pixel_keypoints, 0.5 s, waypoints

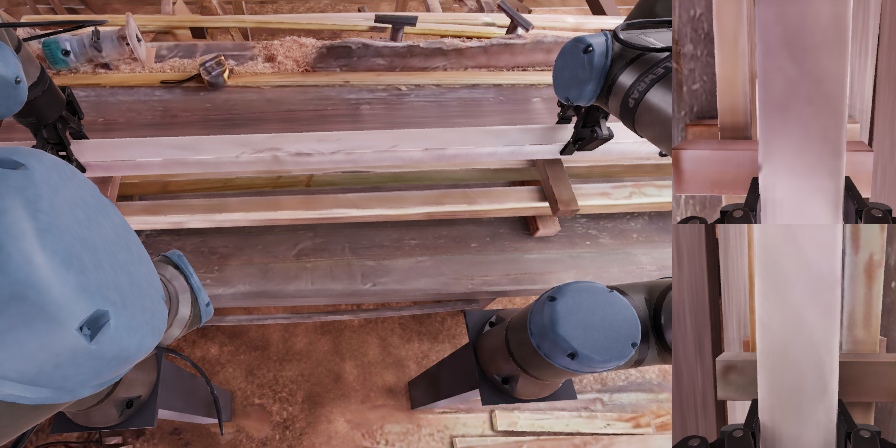R 415 -154 757, -2 47 89, 6 88 -46, 47. L -437 -117 710, -3 46 89, -7 -89 46, 51. Camera 757, 3 -46 -89

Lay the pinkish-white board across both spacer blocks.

R767315500725377489730395513 L208339501252400488248422514
